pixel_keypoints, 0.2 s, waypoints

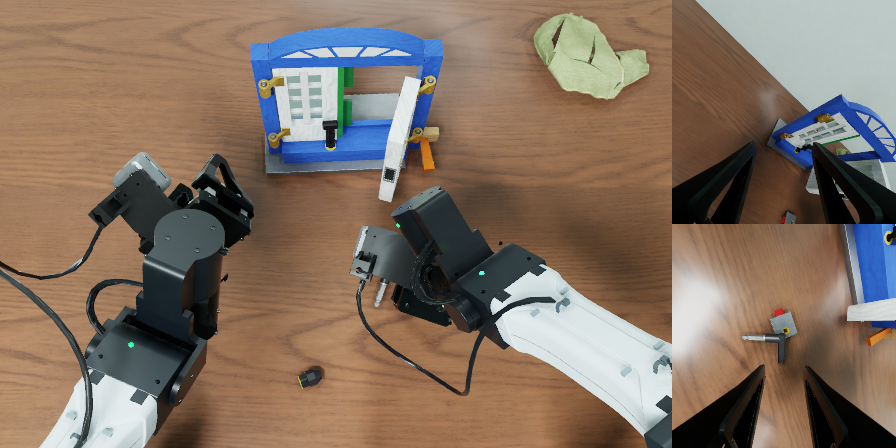R 96 58 867, -21 -1 98, 33 -94 6, 38. L -146 -47 753, -6 -73 69, 73 -50 -46, 56. Camera 901, 0 -34 -94

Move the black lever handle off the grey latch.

R609578500568594500582533499 L357562500387409501345460499
